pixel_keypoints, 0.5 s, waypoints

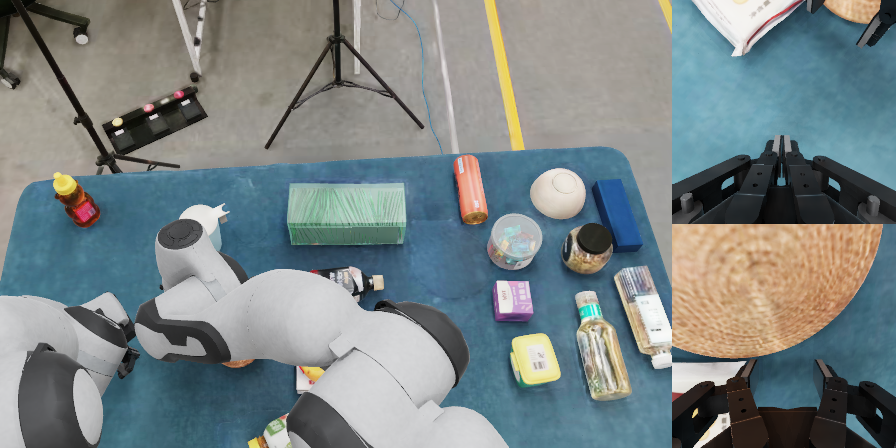R -265 219 1196, -8 62 78, -5 78 -63, 50. L -396 250 1180, 20 35 92, 61 69 -39, 1. Camera 1178, -2 -49 -87

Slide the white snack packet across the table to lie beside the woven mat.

R360604508368626509362677507 L259687496296707498292697496
